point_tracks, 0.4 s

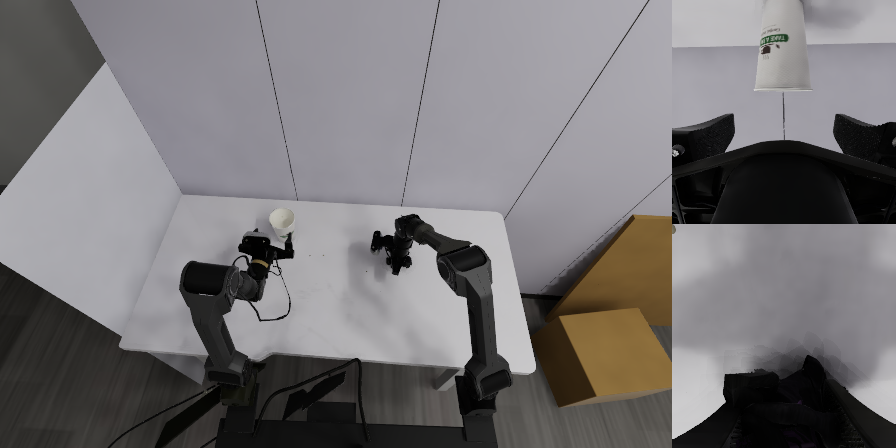R 198 124 1204, -3 54 84, 24 -82 53, 37. L -194 33 1103, 14 -63 76, -99 -11 10, 99. Camera 1077, -2 -57 -82
0: (401.6, 243.5, 1.102)
1: (393.7, 268.4, 1.189)
2: (396.2, 253.7, 1.218)
10: (261.3, 262.5, 1.011)
11: (254.3, 232.5, 1.108)
12: (291.9, 236.9, 1.097)

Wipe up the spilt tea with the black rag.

0: (390.2, 242.2, 1.071)
1: (382.3, 266.1, 1.162)
2: (385.3, 251.6, 1.188)
10: (261.2, 262.5, 1.011)
11: (254.2, 232.4, 1.108)
12: (292.1, 236.8, 1.097)
